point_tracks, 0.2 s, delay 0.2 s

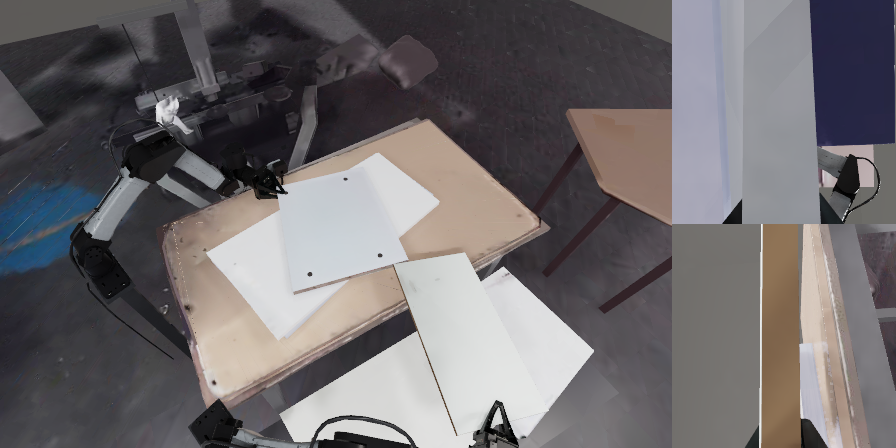R 331 379 718, 36 -73 57, -5 60 80, 10. L -168 -94 1082, 82 45 -35, -1 -61 -79, 19. Camera 873, -1 -60 -80
0: (491.4, 476.6, 0.650)
1: (501.1, 408.1, 0.707)
2: (494.9, 410.6, 0.730)
10: (252.5, 177.8, 1.124)
11: (280.4, 189.1, 1.066)
12: (282.1, 197.6, 1.097)

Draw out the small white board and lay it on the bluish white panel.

0: (500.9, 451.4, 0.668)
1: (510.0, 387.5, 0.727)
2: (506.1, 389.7, 0.743)
10: (250.1, 182.1, 1.111)
11: (282.4, 192.1, 1.071)
12: (283.2, 196.5, 1.087)
